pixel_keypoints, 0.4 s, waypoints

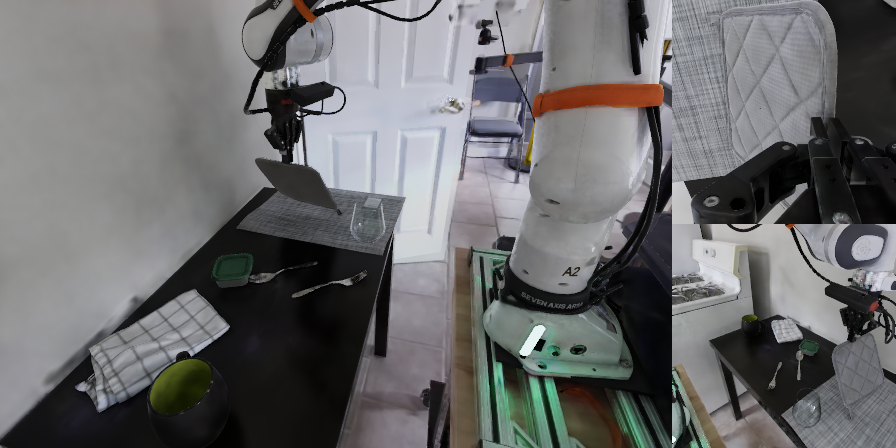R -123 -168 854, 1 85 52, -47 46 -75, 10. Camera 534, -4 -84 -53

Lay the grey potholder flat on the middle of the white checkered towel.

R429320401439398407434402414
